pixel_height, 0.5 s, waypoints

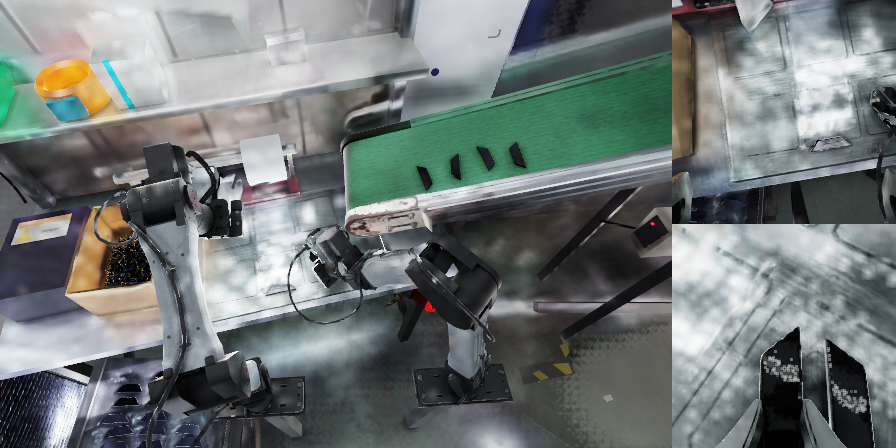R -62 894 468, -47 75 47, 70 0 71, 20. L -258 606 407, -4 89 46, 100 1 8, 98. Camera 917, -2 83 55, 100 2 0

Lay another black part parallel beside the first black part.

R321265017499500499515 L213225311
